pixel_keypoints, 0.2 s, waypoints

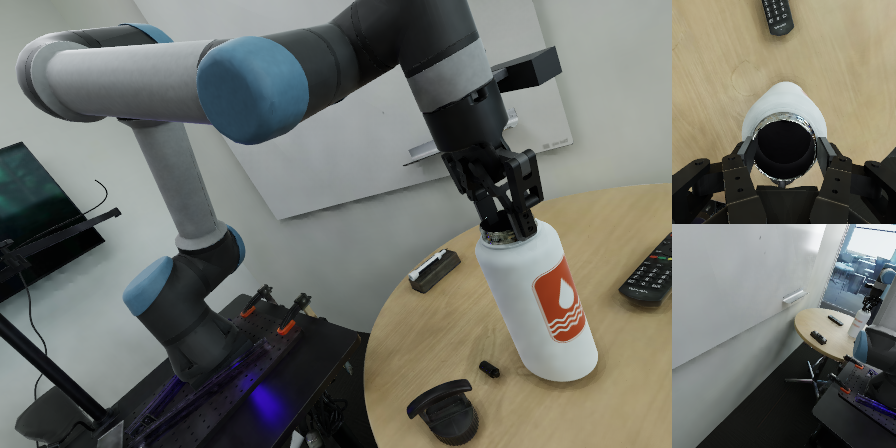R 199 -6 382, 48 82 31, 16 26 -95, 53. Camera 455, -48 -82 -31

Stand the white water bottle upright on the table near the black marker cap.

R636370512663500463680511565
